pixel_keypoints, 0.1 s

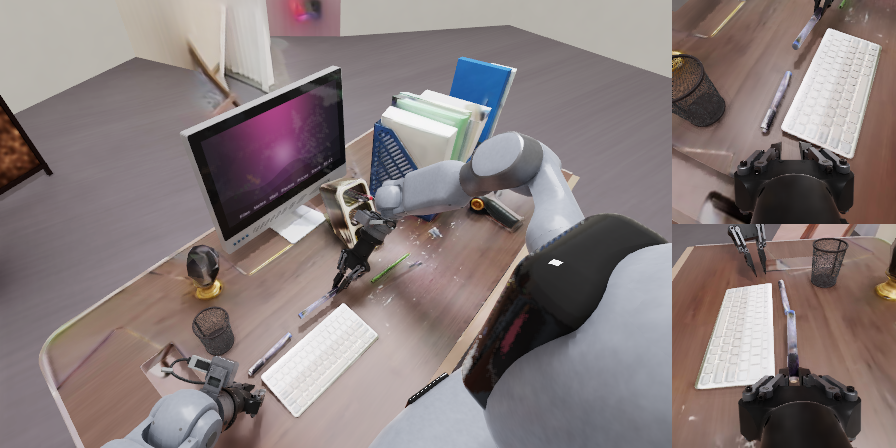R -2 183 1002, -53 83 17, -66 -53 53, 14. L -174 370 821, 17 25 95, 94 24 -24, 27. Camera 879, 0 -71 -71

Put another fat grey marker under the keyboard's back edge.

R522551509501607512496601504 L399763500433753499412740501
